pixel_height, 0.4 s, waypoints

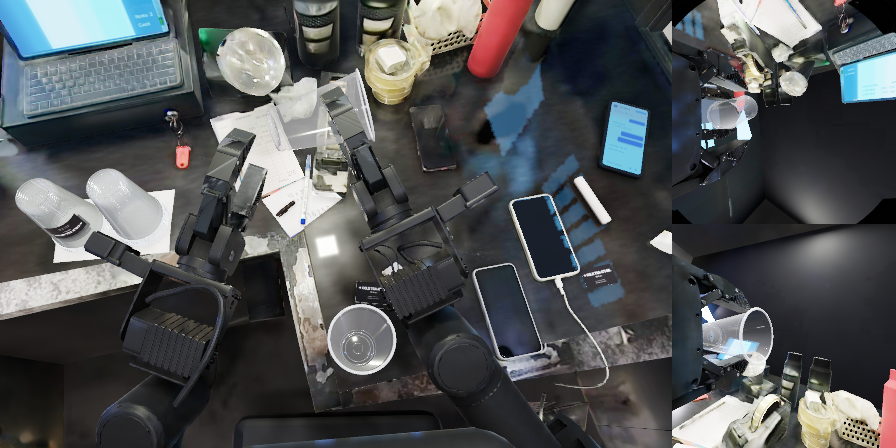R -3 482 354, -43 -17 89, 10 97 23, 80. L -101 480 293, 31 -7 95, 1 -100 -8, 91. Camera 747, 0 93 37, 100 0 0

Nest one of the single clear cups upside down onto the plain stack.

R325096272497502507483 L271151262500501492501
